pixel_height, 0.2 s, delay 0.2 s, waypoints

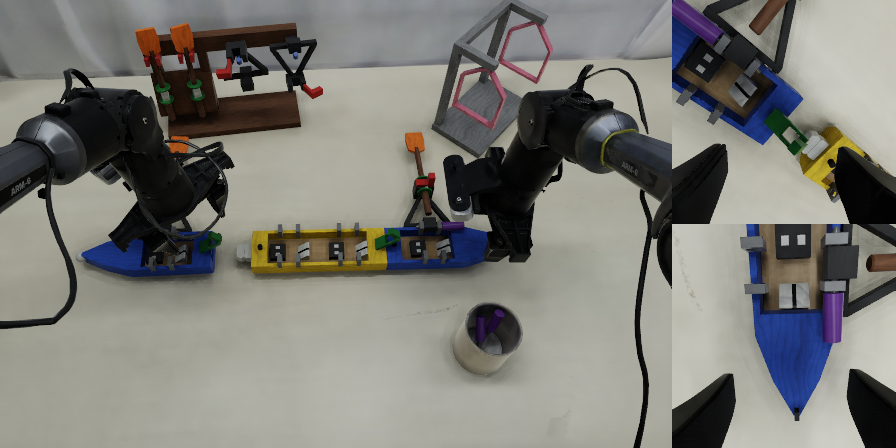R 218 641 381, -7 100 -3, -3 3 100, 70. L -176 611 367, 13 99 6, 74 -14 66, 70. Camera 713, 1 85 52, 100 -2 0

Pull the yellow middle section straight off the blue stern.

R482230068503499502501 L203216120509525500501
